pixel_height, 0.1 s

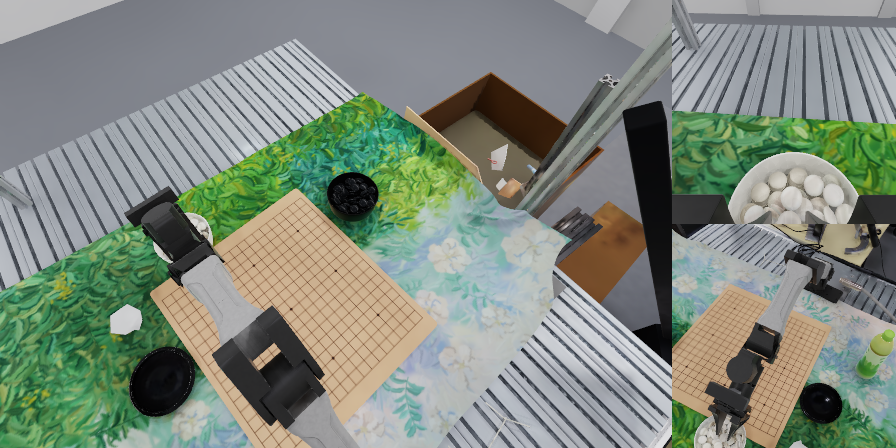R -356 736 377, -57 51 64, 74 0 67, 28. Camera 805, 0 87 49, 100 0 0

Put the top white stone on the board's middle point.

R180240060500500499499
